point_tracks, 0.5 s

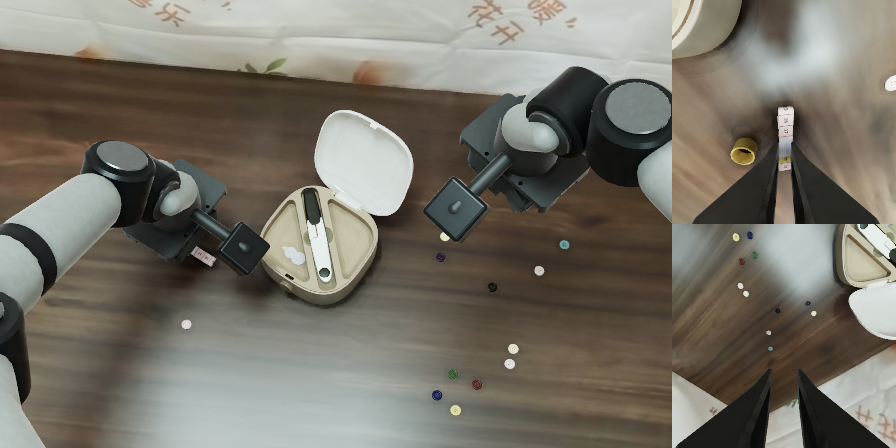R 167 -29 1020, 0 42 91, -69 -66 31, 22. L -170 20 1205, -1 42 91, -55 76 -35, 10. Camera 1118, 0 -42 -91
0: (531.2, 131.7, 0.911)
1: (527.1, 208.5, 1.013)
2: (494.6, 179.8, 1.026)
10: (170.9, 194.9, 1.096)
11: (177.1, 252.2, 1.200)
12: (193.0, 231.8, 1.210)

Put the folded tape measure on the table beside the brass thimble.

0: (531.4, 131.6, 0.911)
1: (527.3, 208.5, 1.013)
2: (494.7, 179.8, 1.026)
10: (168.9, 190.7, 1.089)
11: (171.6, 253.7, 1.190)
12: (195.6, 223.0, 1.206)
